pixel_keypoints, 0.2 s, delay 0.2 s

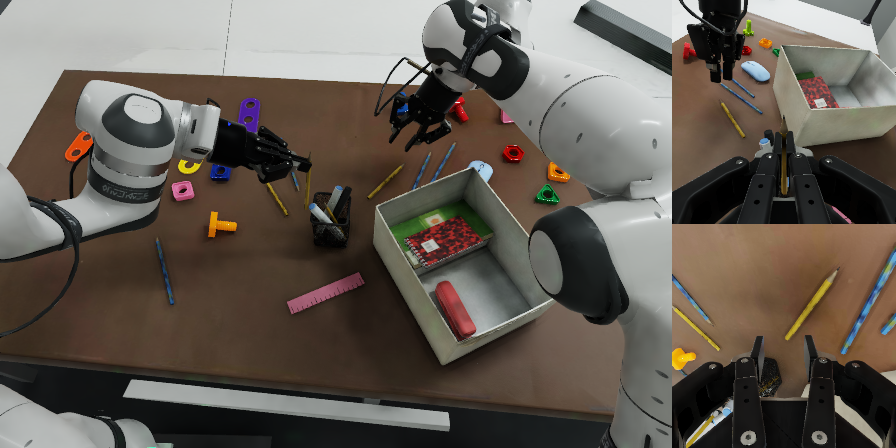R 140 -178 959, -45 58 68, 88 44 21, 37. L -58 -105 786, 88 19 44, 17 73 -66, 6. Camera 847, -2 -51 -86

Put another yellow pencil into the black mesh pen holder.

R586327551554386555572404533 L401386496468416498466405492
